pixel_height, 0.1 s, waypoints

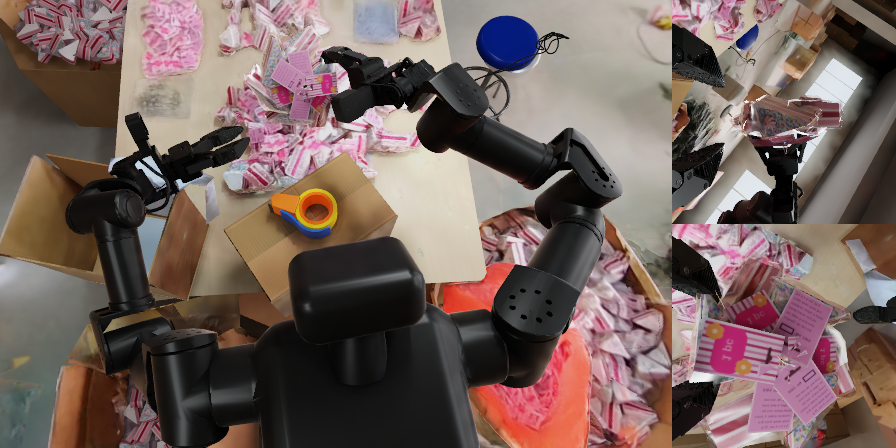R -25 816 590, -63 62 47, -29 -74 60, 74. L -192 840 473, 89 1 46, 38 -60 -71, 64. Camera 1342, 0 95 31, 100 0 0

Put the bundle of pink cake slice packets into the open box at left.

R325081526500500500461 L250132505499501499501
